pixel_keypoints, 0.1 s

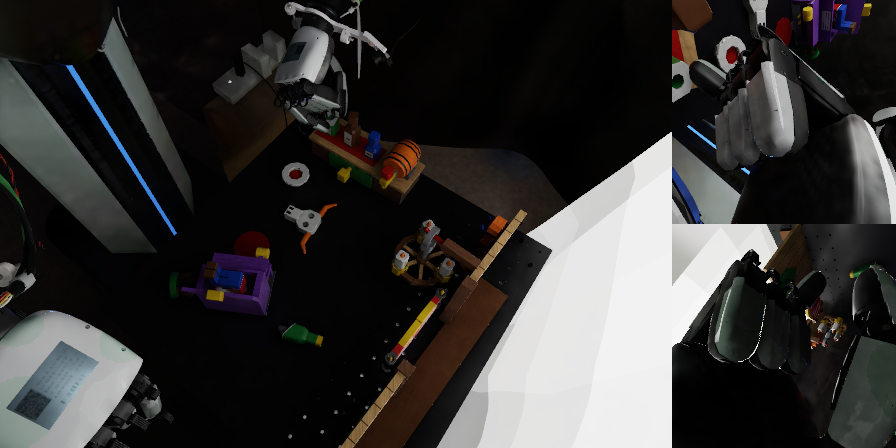R -199 157 426, 24 13 96, -82 -50 28, 24, tips 38 96 70, 40 47 74, 24 75 5, 40 72 -8, 55 71 -20. L -9 -174 767, 14 56 81, -58 71 -39, 21, tips 18 -95 80, 18 -48 81, 14 -73 18, 31 -74 7, 48 -74 -3. Camera 665, 0 -48 -88

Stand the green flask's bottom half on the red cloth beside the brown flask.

R164812500305777498268730501t500500500 L482254501485360498503331504t500500500m500500500
